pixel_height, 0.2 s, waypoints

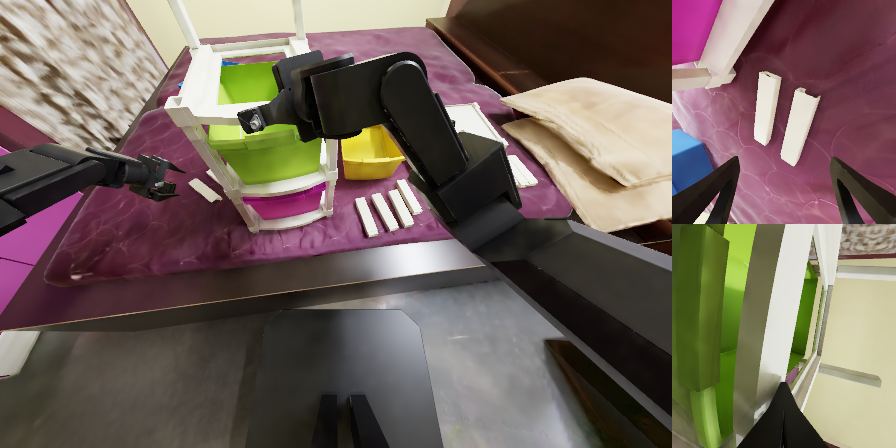R -82 181 362, -52 38 76, -21 -92 32, 0. L -488 439 401, 23 84 50, -36 55 -76, 69. Base. Camera 590, 0 87 50, 100 0 0

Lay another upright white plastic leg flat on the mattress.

R294113386496501496500 L173173191496488490501 B500500500
